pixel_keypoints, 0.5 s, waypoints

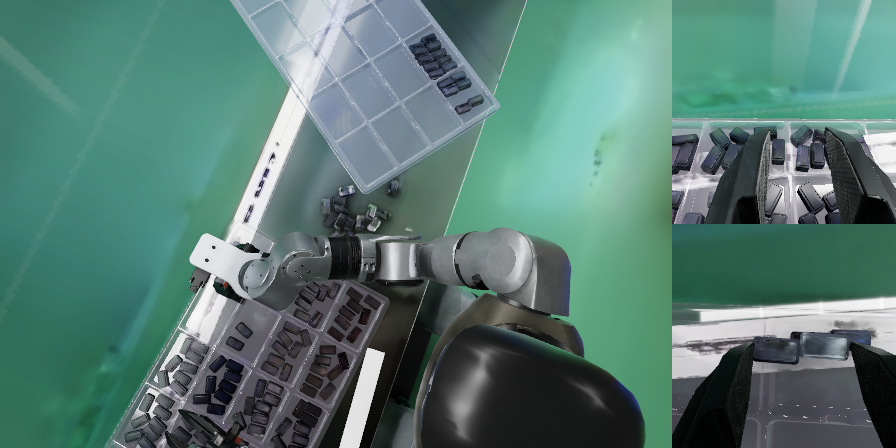R -175 71 835, -54 -5 84, 43 -88 22, 53. L -218 276 717, -81 -42 40, 51 -85 14, 29. Camera 881, 0 -22 -98

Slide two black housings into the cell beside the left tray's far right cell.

R409618488369629486386574486 L407869500351777500334821501
